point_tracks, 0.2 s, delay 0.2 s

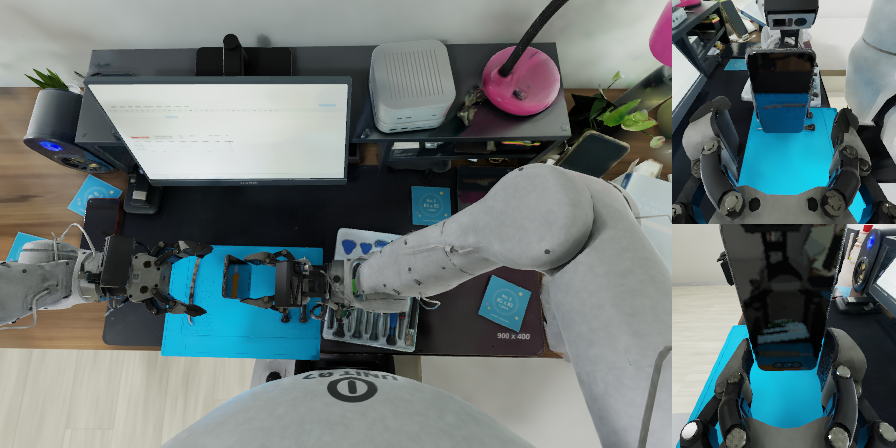R -158 99 627, -100 -1 2, 1 -97 24, 66. L -211 90 579, 100 3 6, -2 97 -24, 89. Camera 757, -2 -23 -97
0: (314.2, 281.0, 0.626)
1: (244.4, 305.3, 0.617)
2: (247.9, 256.2, 0.638)
10: (129.9, 277.8, 0.571)
11: (202.6, 314.2, 0.566)
12: (209.6, 246.4, 0.592)

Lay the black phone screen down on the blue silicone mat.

0: (314.1, 285.3, 0.615)
1: (246.9, 294.7, 0.629)
2: (249.8, 269.3, 0.640)
10: (93.5, 273.8, 0.546)
11: (173.6, 311.0, 0.560)
12: (181.0, 242.3, 0.585)
